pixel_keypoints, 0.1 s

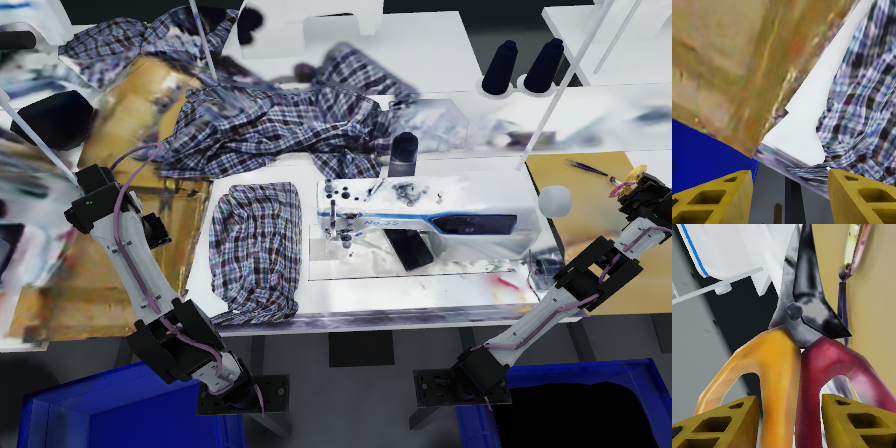R 799 -107 1055, 25 -59 77, -31 70 64, 32. L -396 45 837, -15 29 94, 85 -46 28, 40. Camera 976, -2 -55 -84

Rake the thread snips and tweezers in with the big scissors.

R813478507801431509795439491 L296508500327523499302540501
